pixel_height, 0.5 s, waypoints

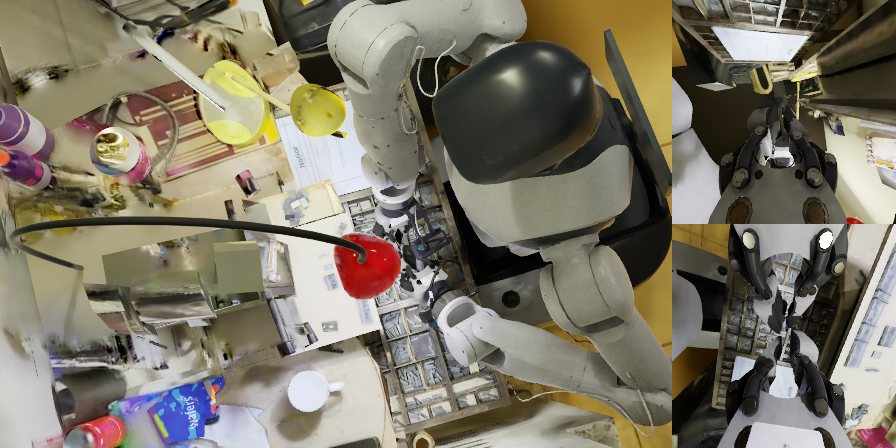R 122 1693 234, 8 87 -48, -85 -19 -50, 11. L 136 1702 205, -51 52 68, -85 -19 -50, 0. Camera 1805, 0 99 16, 100 0 0

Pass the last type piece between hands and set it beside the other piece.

R397245108500500500499 L402256103499499500499
